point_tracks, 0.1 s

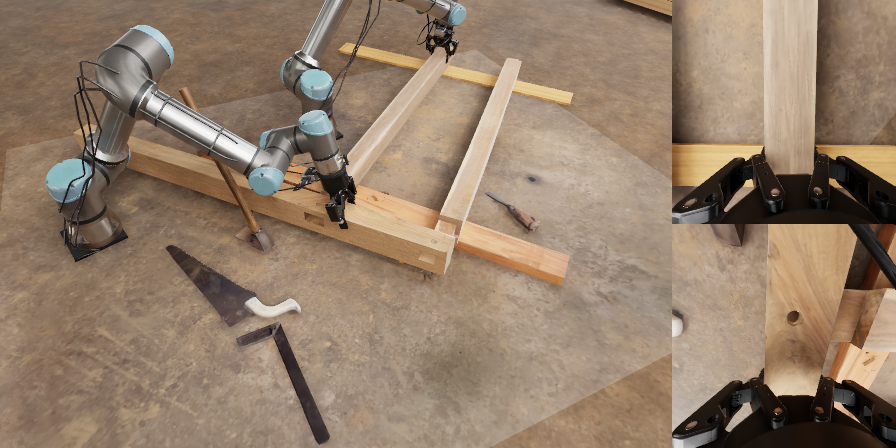R 37 -15 1310, 30 77 56, 37 -63 68, 73. L 463 -736 2065, 1 70 72, -89 -31 32, 64. Camera 1023, 0 -71 -71
0: (336.4, 183.8, 1.244)
1: (343.2, 229.0, 1.279)
2: (354.9, 208.6, 1.342)
10: (443.5, 33.1, 1.979)
11: (430.3, 57.8, 2.078)
12: (448.4, 61.6, 2.052)

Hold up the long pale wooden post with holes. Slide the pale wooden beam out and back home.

0: (336.4, 183.9, 1.244)
1: (345.9, 224.5, 1.293)
2: (352.4, 213.0, 1.328)
10: (443.3, 34.3, 1.976)
11: (434.4, 60.1, 2.068)
12: (443.7, 62.1, 2.054)
